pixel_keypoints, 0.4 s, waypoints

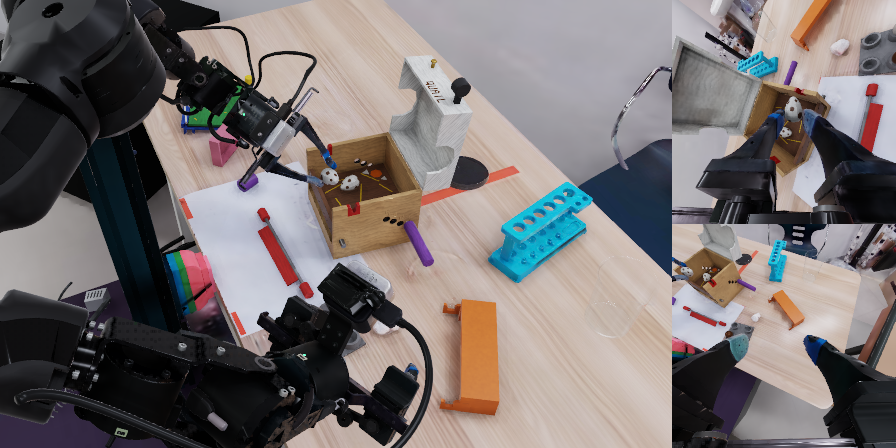R 40 119 646, 53 -5 85, 76 48 -45, 69. L -14 -68 937, 79 58 18, -60 80 5, 22. Camera 771, 0 -69 -73

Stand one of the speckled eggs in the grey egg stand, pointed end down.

R471733500504647501581729498 L407339501467438491484408480
